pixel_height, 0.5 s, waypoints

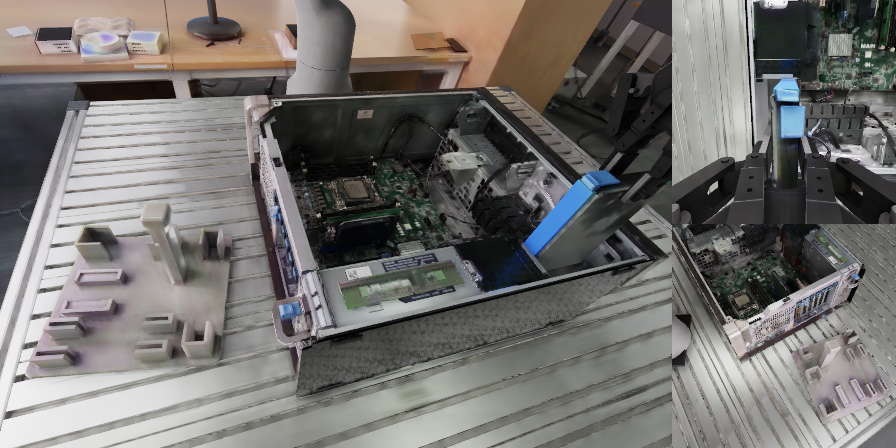R 326 194 272, 2 100 -2, -29 2 96, 23. Camera 466, 9 74 66, 99 -12 0

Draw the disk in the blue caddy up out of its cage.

R634170279500501502527
